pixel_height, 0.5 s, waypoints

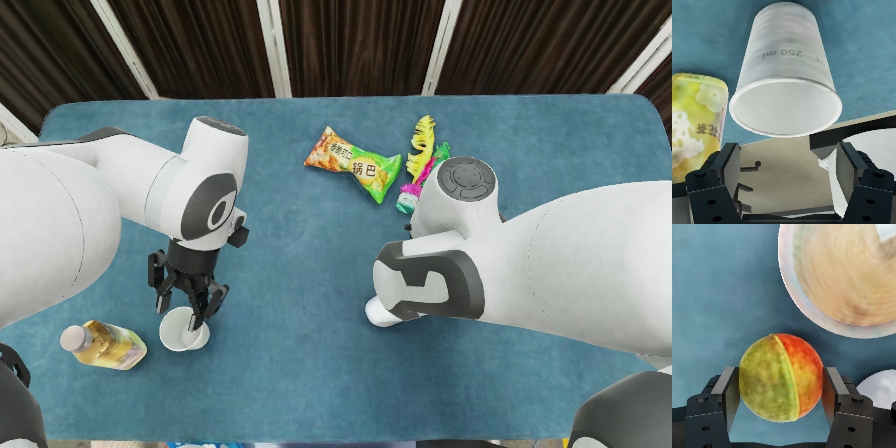R 148 811 247, 0 100 0, 4 0 -100, 45. L -268 735 132, -33 70 -63, 88 0 -47, 54. Camera 864, -1 93 36, 100 2 0

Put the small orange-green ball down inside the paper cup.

R423255084500500500460 L176298141508509489499
